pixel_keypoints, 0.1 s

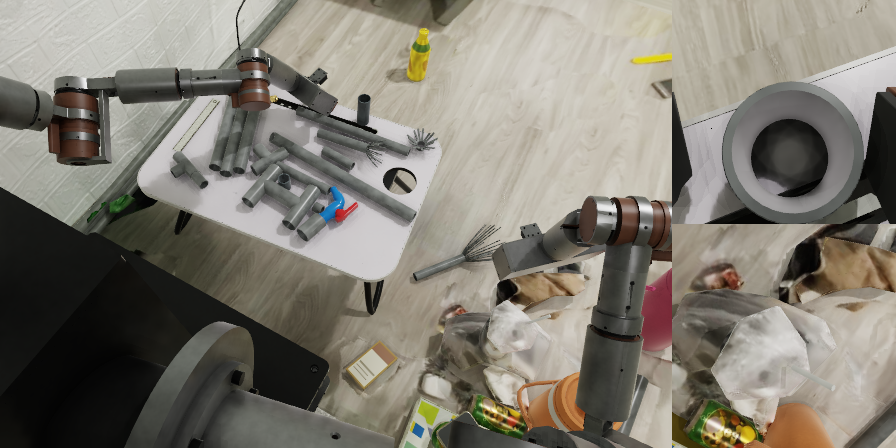R 332 69 815, 12 26 96, 97 -25 -6, 72. L -31 -294 1114, 43 2 90, 72 59 -36, 51. Camera 1080, 0 -51 -86

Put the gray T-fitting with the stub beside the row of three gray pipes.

R714540499667570499719551499 L461290495496321496477301494
